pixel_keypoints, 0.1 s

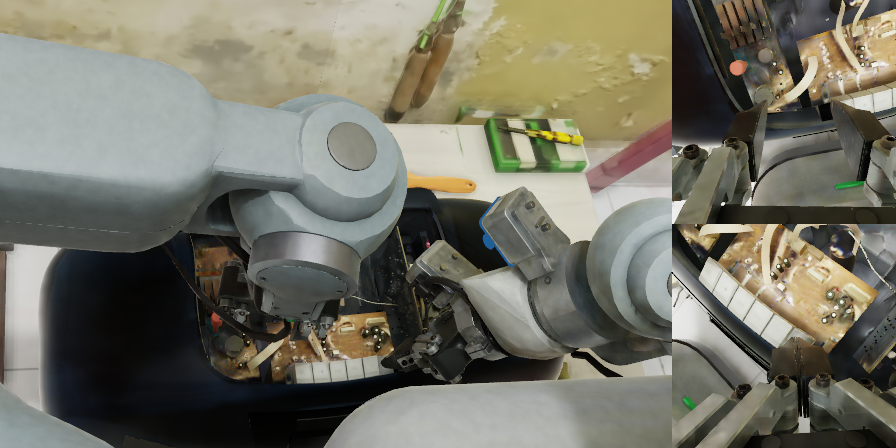R 51 131 754, -57 35 75, 55 -52 66, 2. L -60 93 699, -17 39 91, 98 18 10, 42. Camera 893, 18 -49 -85

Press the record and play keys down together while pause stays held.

R653645481551716473575672494 L410562485457634494347607489
